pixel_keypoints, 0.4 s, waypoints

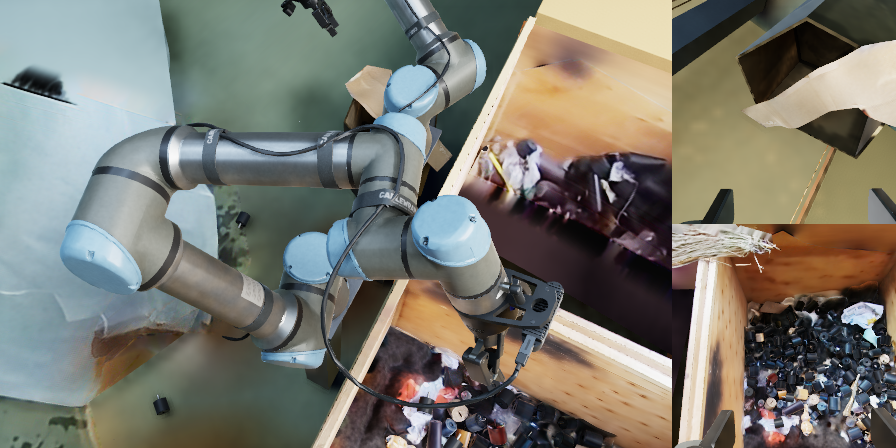R 251 182 835, 43 59 68, -50 78 -37, 87. L 1 -633 1905, 60 67 44, 6 -58 81, 87. Camera 2197, 0 -43 -90

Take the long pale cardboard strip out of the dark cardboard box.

L471176504495211506495226501
